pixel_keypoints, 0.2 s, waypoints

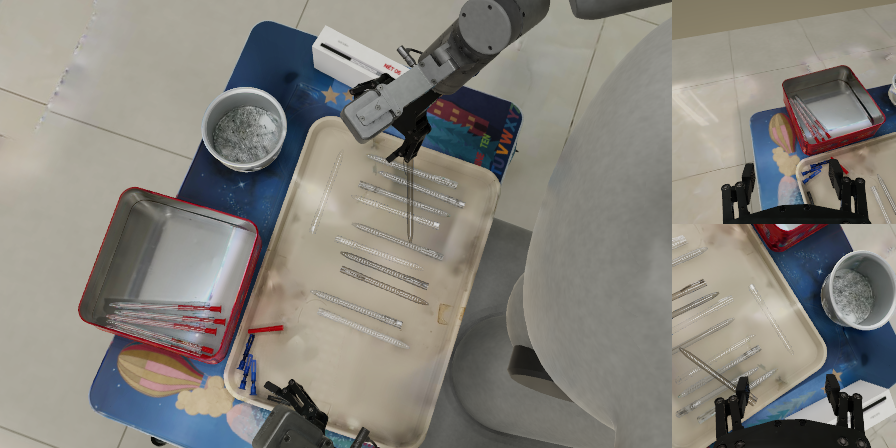R 51 -119 1040, -46 37 81, -63 -78 -1, 70. L -79 205 850, -72 -26 65, 52 -82 24, 70. Camera 1107, 0 -26 -96

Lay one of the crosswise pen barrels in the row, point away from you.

R594302507575412511521339509
